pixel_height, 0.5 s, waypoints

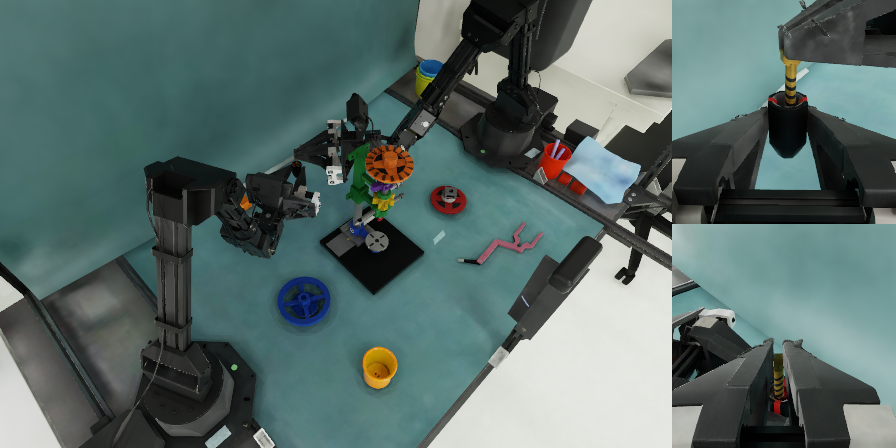R -78 674 692, -100 9 0, 0 0 100, 4. L -88 723 687, 29 -1 96, 96 0 -29, 22. Camera 824, 0 80 60, 100 0 0

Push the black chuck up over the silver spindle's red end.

R300158139501501500496 L296172101501500500486
